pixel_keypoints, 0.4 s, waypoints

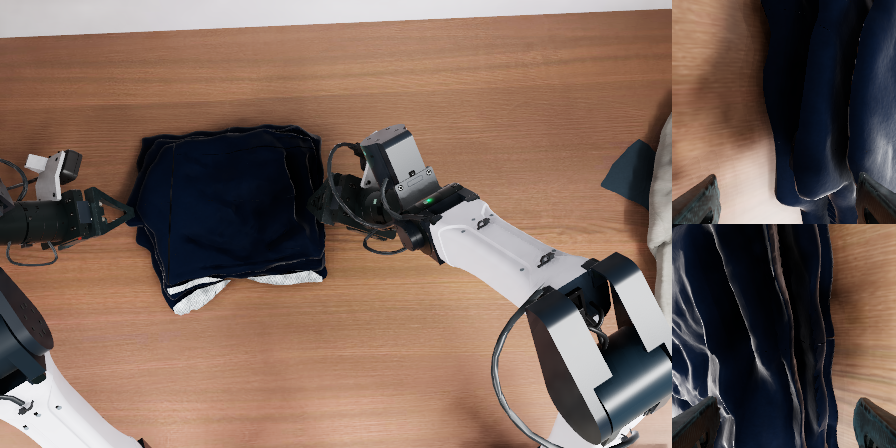R -4 -23 898, -58 -2 81, 78 24 57, 64. L -333 -9 932, 59 -6 80, 78 -22 -59, 65. Camera 910, -1 -36 -93

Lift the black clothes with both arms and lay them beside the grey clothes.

R538465537465456534506474531 L228490521319472518289494516
